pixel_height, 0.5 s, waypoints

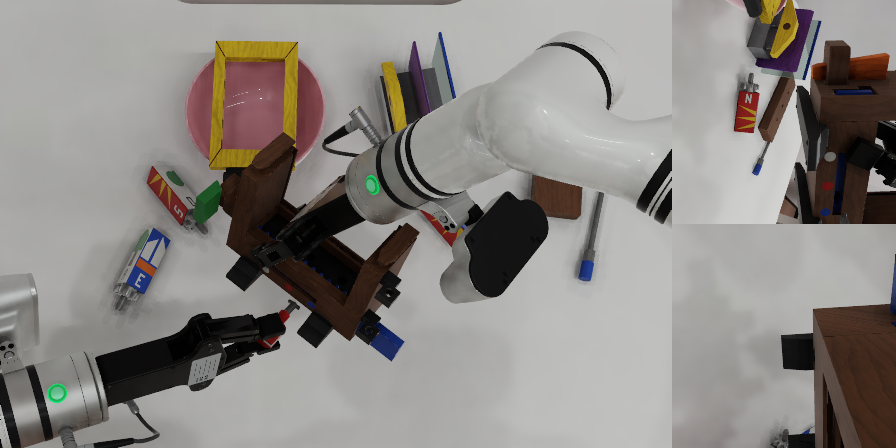R -43 755 200, -54 84 -3, -58 -40 -71, 52. L -59 736 109, 89 32 32, 21 -92 33, 19. Camera 950, 0 96 27, 100 0 0

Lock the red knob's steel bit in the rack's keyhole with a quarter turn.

R287234195500500500458 L271324208500502502481
